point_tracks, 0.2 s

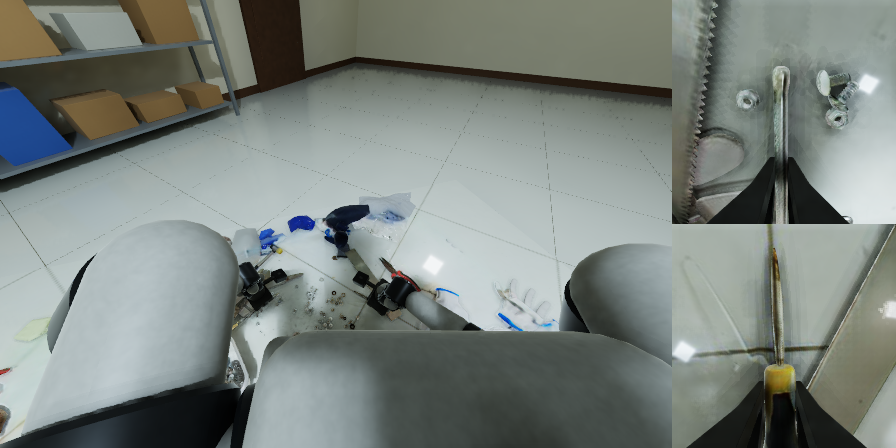R 137 276 761, -17 49 86, 58 -65 49, 19. L -259 283 764, 3 66 75, 67 54 -51, 8. Base. Camera 759, 0 -70 -71
0: (386.7, 294.0, 0.659)
1: (371.5, 305.6, 0.752)
2: (376.9, 296.5, 0.771)
10: (253.3, 288.2, 0.674)
11: (265.8, 305.6, 0.757)
12: (262.0, 300.0, 0.771)
base: (0.000, 0.000, 0.000)

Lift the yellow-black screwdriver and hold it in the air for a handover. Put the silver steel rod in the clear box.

0: (387.8, 292.6, 0.648)
1: (373.8, 302.3, 0.746)
2: (376.6, 297.6, 0.756)
10: (253.5, 286.8, 0.667)
11: (266.0, 303.8, 0.751)
12: (263.2, 299.7, 0.761)
